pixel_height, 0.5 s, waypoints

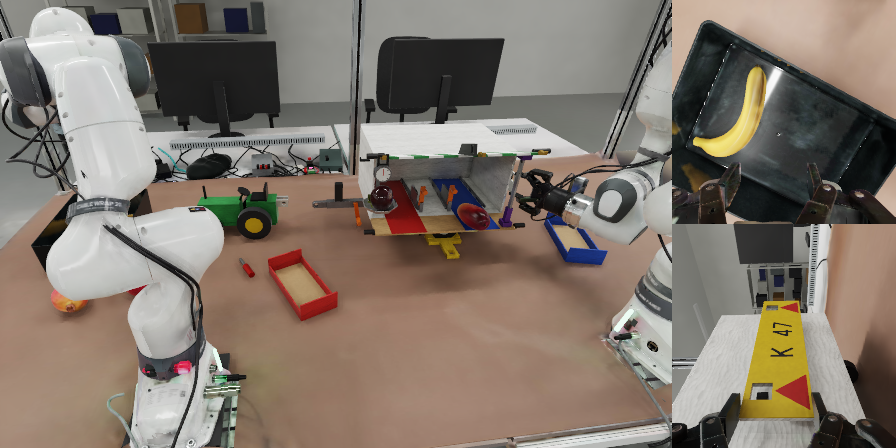R 563 538 1101, -60 0 80, 1 100 1, 62. L -728 534 1053, -1 100 1, 62 1 -78, 59. Camera 723, 0 53 85, 100 -1 0

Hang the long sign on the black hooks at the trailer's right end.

R511184185500500500460 L093187189500500500501
